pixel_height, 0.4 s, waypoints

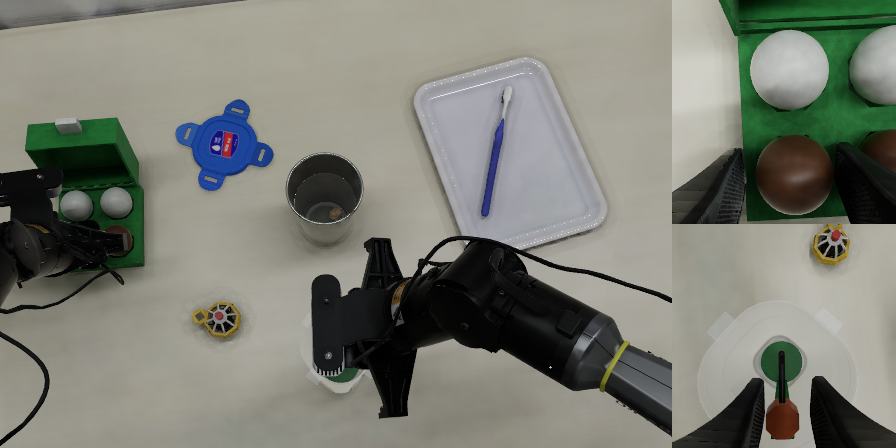R 16 742 121, -41 91 -2, -6 0 100, 24. L -325 880 261, -3 94 34, 100 0 9, 48. Camera 914, 0 95 31, 100 0 0

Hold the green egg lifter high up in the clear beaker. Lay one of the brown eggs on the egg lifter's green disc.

R354342168499499499499 L073242034500500500498
